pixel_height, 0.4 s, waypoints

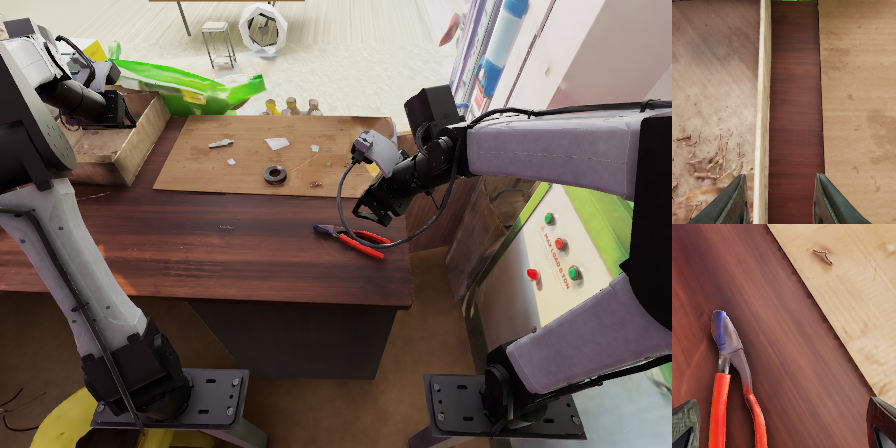R 58 447 416, -54 77 35, 52 -2 86, 82. L -465 426 616, 3 81 59, 100 -3 -1, 34. Camera 543, -1 79 62, 100 1 0

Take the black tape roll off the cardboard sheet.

R376190092483508519501 L141120140499506503511
